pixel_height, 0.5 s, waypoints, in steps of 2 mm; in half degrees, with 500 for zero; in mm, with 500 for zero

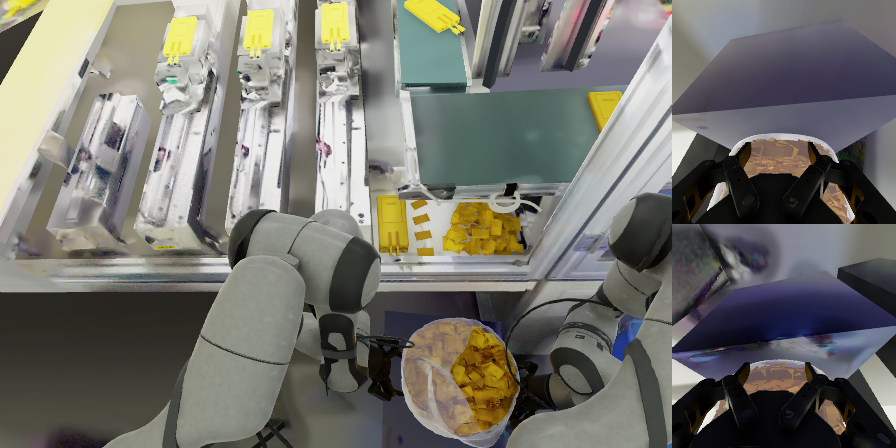R 304 1214 228, -56 82 12, -21 0 -98, 88. L 71 1199 275, 70 70 -14, 20 0 98, 88. Camera 1558, -7 85 52, 100 9 0

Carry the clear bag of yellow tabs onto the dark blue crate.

R503395172503502501500 L400374172502502501500
